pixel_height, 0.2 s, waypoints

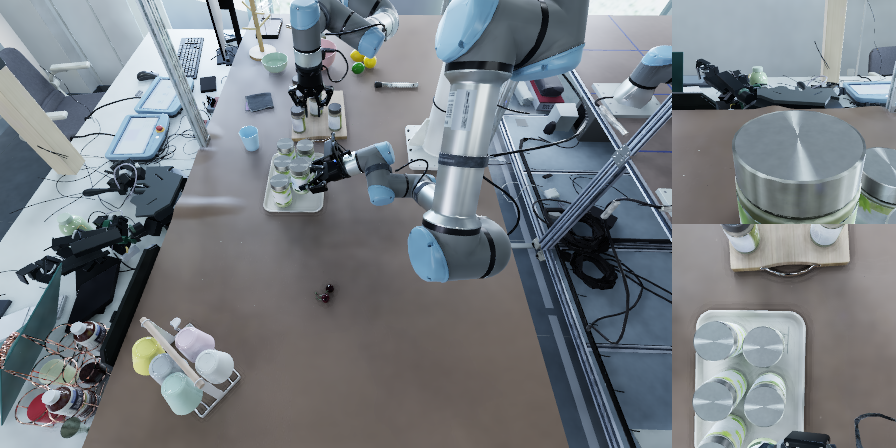R -84 705 929, 0 100 0, 100 0 -2, 36. L -130 892 808, -91 42 2, 3 1 100, 66. Camera 1018, -1 82 57, 100 1 0

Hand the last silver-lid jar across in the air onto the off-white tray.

R316108322500474500499 L303186094501500501460
